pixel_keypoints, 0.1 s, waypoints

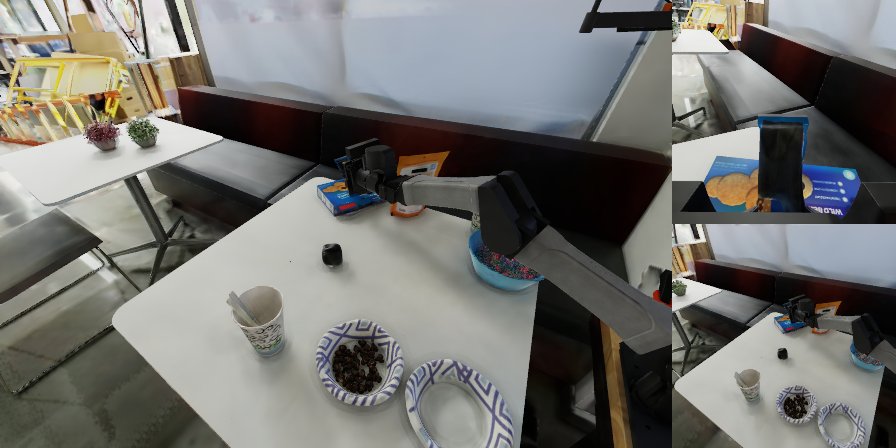R 53 -131 889, -41 -37 83, 89 -37 27, 39. Camera 509, -3 -80 -60

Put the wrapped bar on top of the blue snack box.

R536458504510448508524439504
